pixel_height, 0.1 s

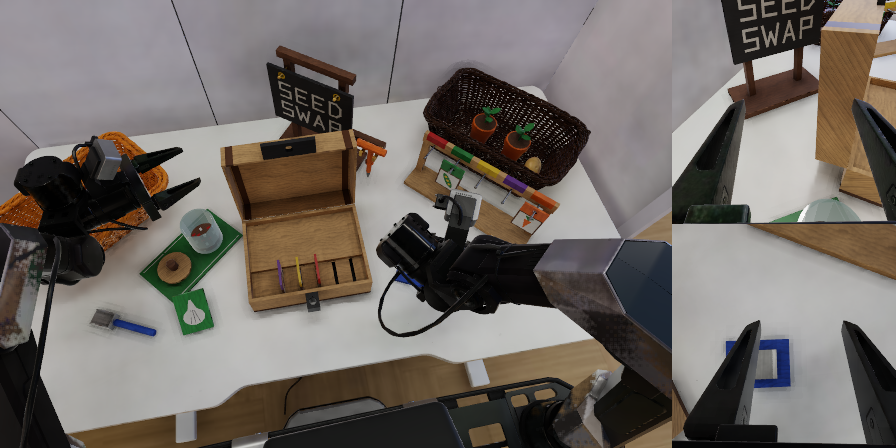R 190 633 297, 27 69 67, 95 -8 -31, 54. L -250 567 399, 83 6 55, 55 0 -83, 70. Camera 757, 0 89 46, 100 0 0

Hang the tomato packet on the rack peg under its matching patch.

R429247125494491502499 L183168190500500500501
